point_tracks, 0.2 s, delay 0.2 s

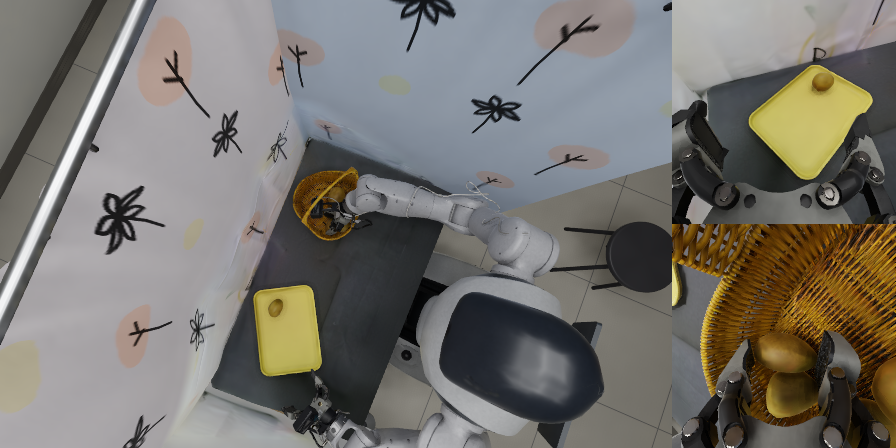R -27 4 1337, -53 42 74, 3 -86 51, 64. L -119 490 1115, -75 -56 35, 62 -78 10, 121. Camera 1371, 0 -11 -99
0: (347.0, 210.5, 1.249)
1: (328.1, 235.4, 1.316)
2: (329.1, 215.3, 1.359)
10: (326.0, 416.1, 1.073)
11: (311.0, 367.7, 1.122)
12: (281.5, 406.1, 1.108)

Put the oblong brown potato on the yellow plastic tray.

0: (350.8, 211.6, 1.205)
1: (327.5, 233.9, 1.271)
2: (330.0, 214.6, 1.310)
